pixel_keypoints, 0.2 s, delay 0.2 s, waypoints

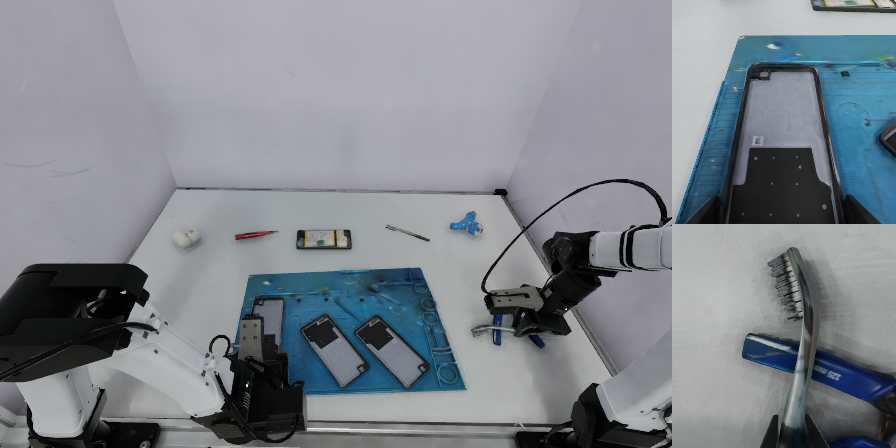R 394 229 714, -29 73 62, 4 -64 77, 15. L -152 262 675, -4 -21 98, 100 -2 4, 74. Camera 656, 1 -76 -65

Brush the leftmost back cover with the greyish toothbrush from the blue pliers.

R720609500686677486676640514 L413753501453691502397693500
